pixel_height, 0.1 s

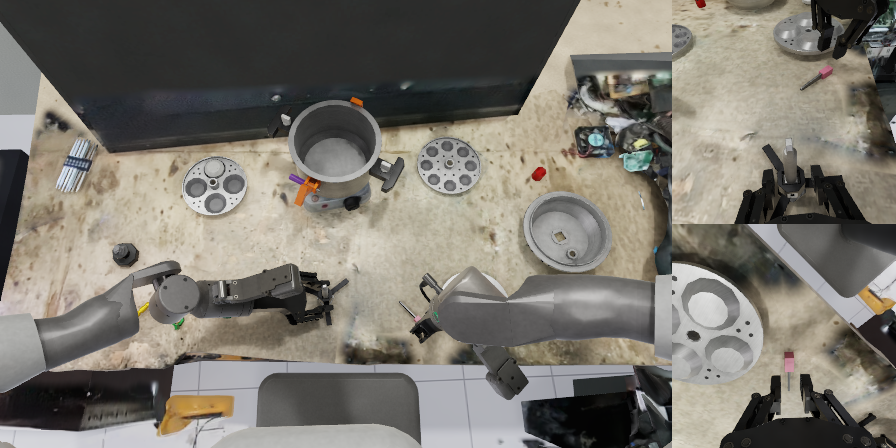R 148 802 122, -7 99 8, -72 1 -70, 19. L -23 825 167, 85 50 12, 15 -1 -99, 36. Camera 849, 0 94 34, 100 0 0

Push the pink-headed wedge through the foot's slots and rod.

R426321047500500500500 L324295024500500500496
